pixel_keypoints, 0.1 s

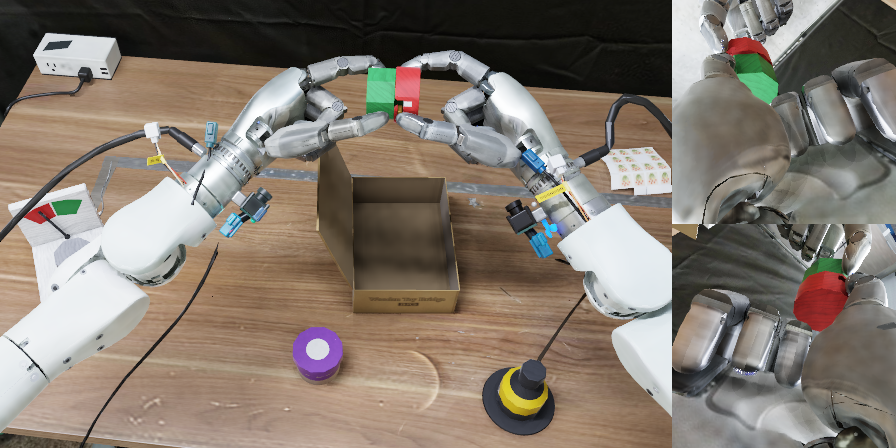R 75 -126 701, -99 -6 8, -10 84 -53, 52, tips -47 -135 234, -45 -200 235, -13 -144 130, 6 -146 130, 25 -150 123. L 46 -126 707, 99 4 -10, 10 -80 60, 48, tips -40 135 237, -40 193 237, -12 143 138, 9 144 134, 28 149 125. Camera 849, 0 -60 -80

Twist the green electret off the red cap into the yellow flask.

R690327500573302484572334516t500500500i500501500 L430316496544313478542330515t500500500i500499500r500500500
